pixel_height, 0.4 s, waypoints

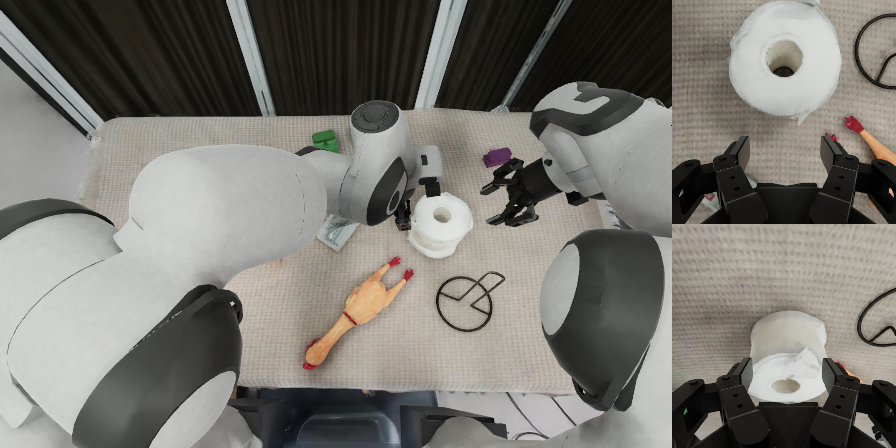R 315 747 363, -50 86 -2, 4 0 -100, 63. L 127 749 356, 26 97 0, 3 0 -100, 63. Camera 888, -3 92 40, 100 3 0

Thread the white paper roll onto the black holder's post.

R490206140500500500501 L403212135500500500499
